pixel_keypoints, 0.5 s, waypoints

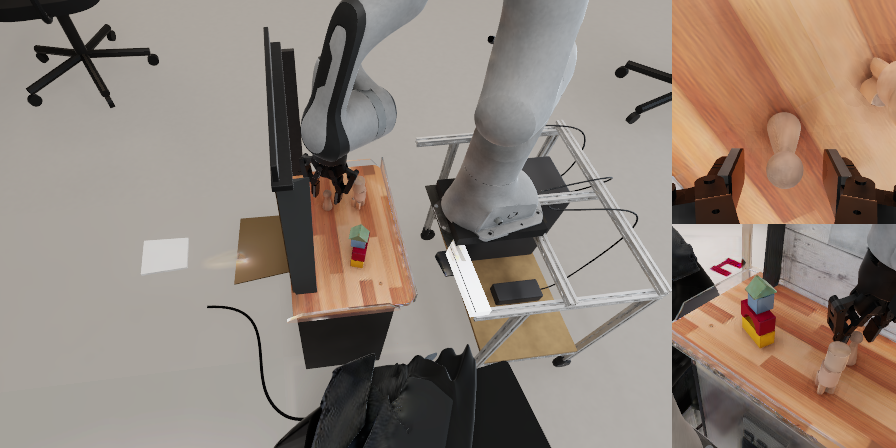R -22 -71 983, -7 69 72, 92 33 -23, 45. Camera 819, 1 -57 -82

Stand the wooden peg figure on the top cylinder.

R494390498487451493495455503
